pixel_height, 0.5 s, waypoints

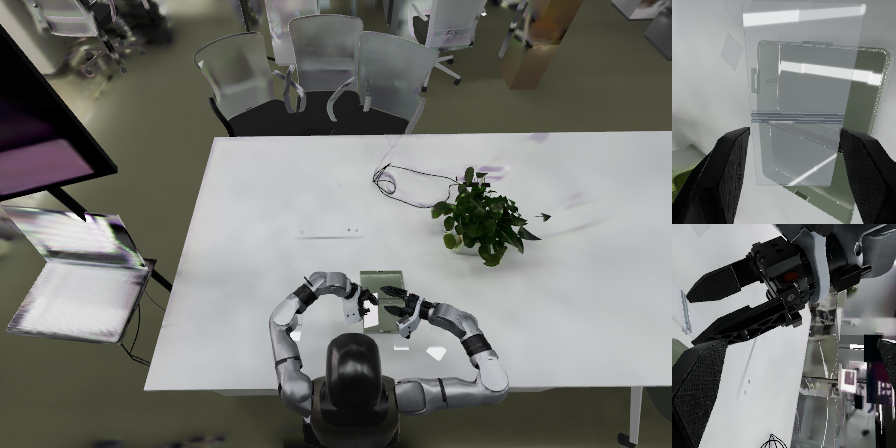R 130 926 347, -86 31 41, -20 -94 29, 82. L 89 1026 359, 60 79 -12, -80 60 -4, 50. Camera 1192, -1 83 55, 100 2 0

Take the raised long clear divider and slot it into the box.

R389306267501491492500 L369307165500500500490
